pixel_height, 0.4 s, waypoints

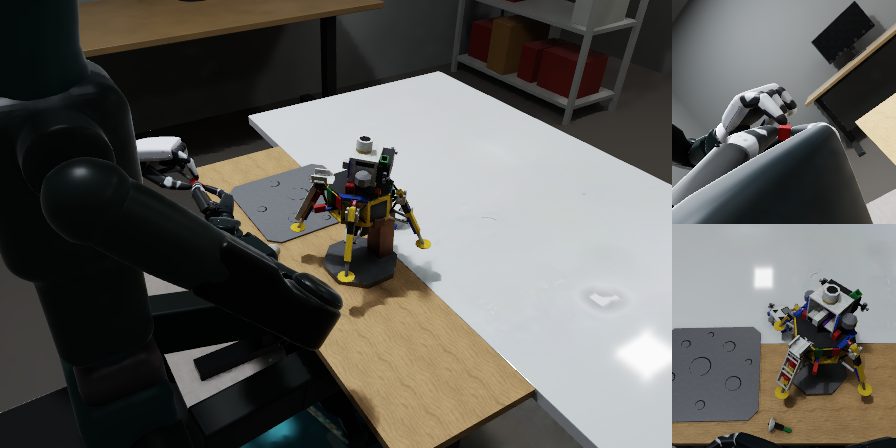R -280 592 964, -50 -26 83, 54 65 53, 11, tips -31 66 212, -23 95 206, -28 67 143, -46 80 131, -69 90 130. L -295 594 973, 81 45 -37, 59 -67 46, 11, tips 9 78 217, 3 111 213, 16 74 153, 34 84 140, 58 94 142. Camera 747, 0 58 81, 100 1 0

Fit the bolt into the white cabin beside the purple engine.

R208183171511511505489i500501500m500500500 L195182155500500499522t498493501i499505501
